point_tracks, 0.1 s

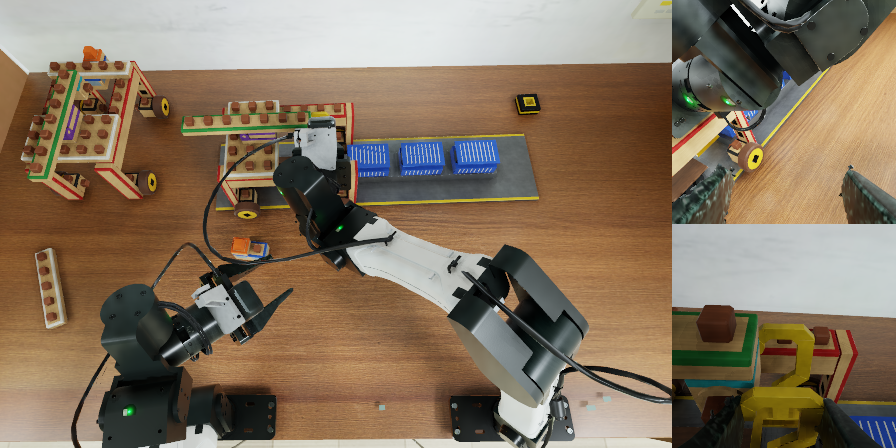R -28 -143 705, -2 -78 62, 100 -4 -2, 36. L -88 77 574, 78 -48 41, 56 83 -9, 53. Camera 785, -1 -36 -93
0: (319.2, 192.5, 0.630)
1: (303.9, 142.7, 0.705)
2: (335.9, 141.2, 0.704)
10: (196.7, 327.4, 0.524)
11: (288.3, 299.8, 0.570)
12: (260.5, 256.9, 0.577)

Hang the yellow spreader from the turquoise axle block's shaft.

0: (315.0, 188.3, 0.621)
1: (309.2, 136.4, 0.693)
2: (320.9, 135.9, 0.693)
10: (196.7, 327.4, 0.524)
11: (288.3, 299.9, 0.570)
12: (260.5, 256.8, 0.577)
